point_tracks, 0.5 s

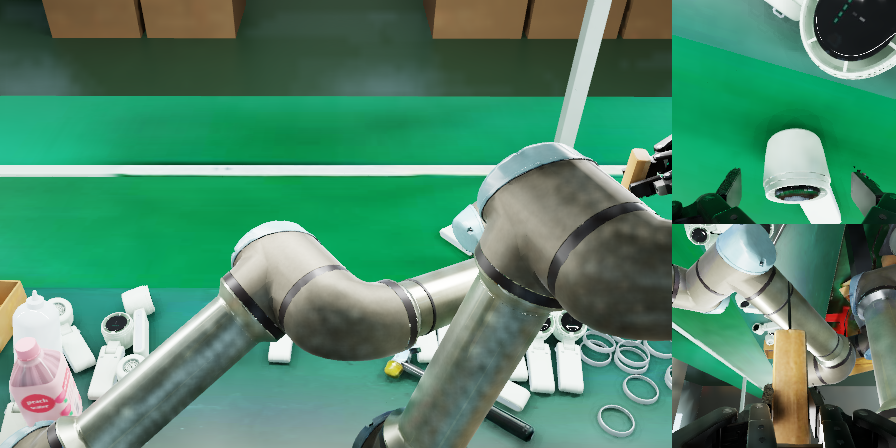R 383 -54 834, -88 31 37, -11 62 -78, 30. L 331 46 1391, -3 41 91, -96 23 -14, 88. Camera 962, 0 -78 -62
0: (742.2, 148.6, 0.789)
1: (633.0, 170.6, 0.853)
2: (642.6, 193.0, 0.814)
10: (507.4, 222.4, 1.281)
11: (468.4, 251.6, 1.383)
12: (515.7, 239.6, 1.398)

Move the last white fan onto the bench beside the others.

0: (742.2, 148.6, 0.789)
1: (635.7, 177.1, 0.841)
2: (639.6, 186.1, 0.826)
10: (500.7, 229.2, 1.311)
11: (463.7, 257.7, 1.413)
12: (509.6, 244.6, 1.428)
